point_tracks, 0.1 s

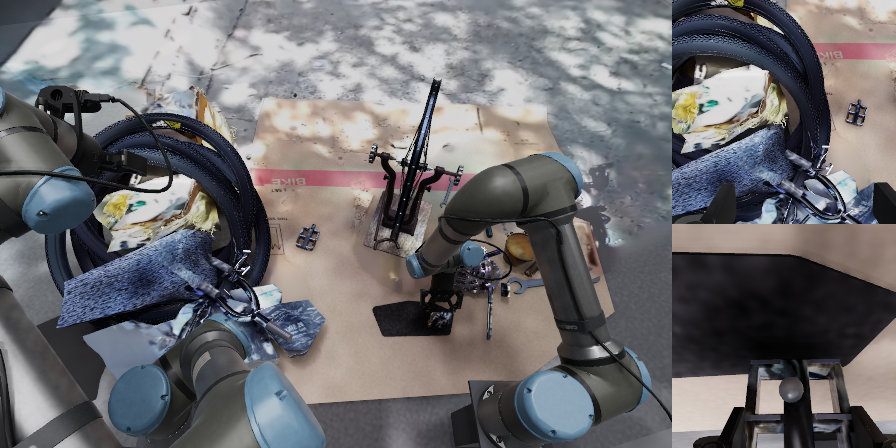R 356 323 1277, -2 97 23, 100 3 -3, 69. L -415 -102 718, 2 8 100, 100 0 -2, 88. Camera 1313, 0 -55 -84
0: (442.4, 285.0, 1.249)
1: (426.3, 317.1, 1.278)
2: (452.3, 318.1, 1.275)
10: (78.1, 155.5, 0.598)
11: (149.6, 171.5, 0.717)
12: (94.6, 171.6, 0.719)

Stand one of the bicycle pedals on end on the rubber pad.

0: (441.6, 286.7, 1.259)
1: (431.5, 318.6, 1.287)
2: (445.6, 319.2, 1.286)
